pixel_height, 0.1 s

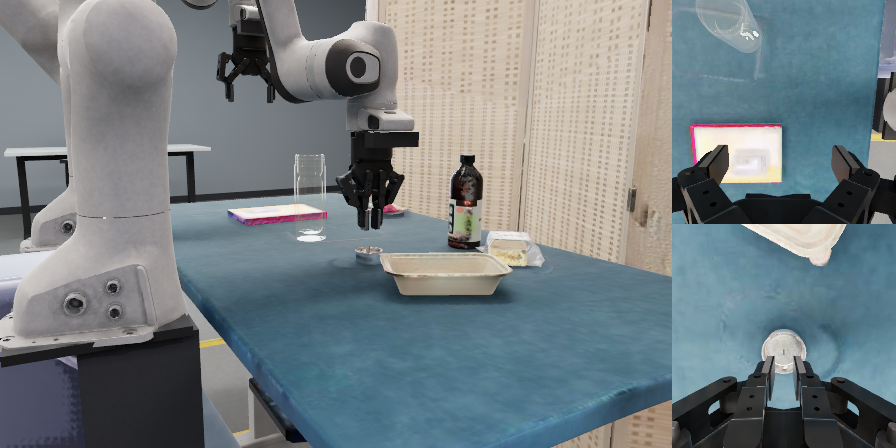R 61 178 978, 0 100 0, -88 0 -47, 17. L -192 -40 1276, -1 100 -3, -89 -2 -46, 85. Camera 258, 0 19 98, 100 0 0

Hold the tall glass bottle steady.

R370219080500500500500
